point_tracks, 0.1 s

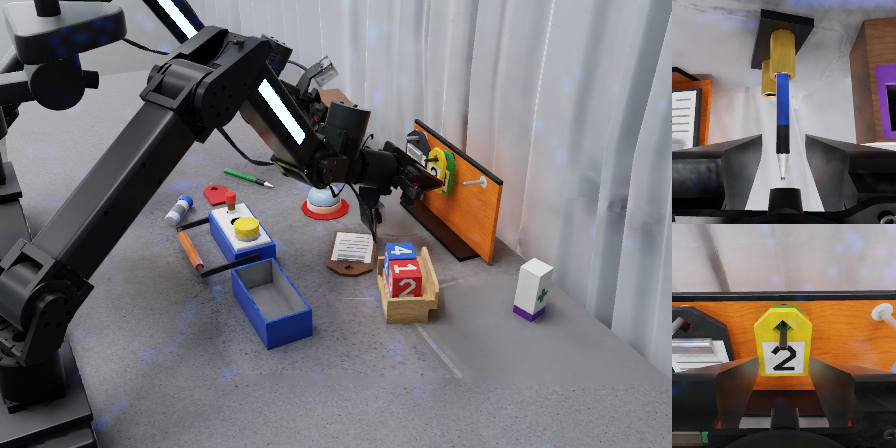R 151 -77 1082, 85 9 51, 41 49 -77, 43. L 8 -186 1265, 85 33 41, -20 -52 83, 34. Camera 611, 0 -85 -53
0: (367.8, 166.7, 1.021)
1: (419.7, 168.0, 1.107)
2: (440.0, 185.3, 1.058)
10: (283.8, 99.6, 1.216)
11: (337.1, 119.8, 1.287)
12: (343.0, 131.1, 1.243)

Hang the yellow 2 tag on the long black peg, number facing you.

0: (370.0, 167.0, 1.024)
1: (423.1, 169.8, 1.106)
2: (440.1, 184.1, 1.065)
10: (284.9, 100.1, 1.216)
11: (339.5, 124.0, 1.275)
12: (341.8, 128.2, 1.258)
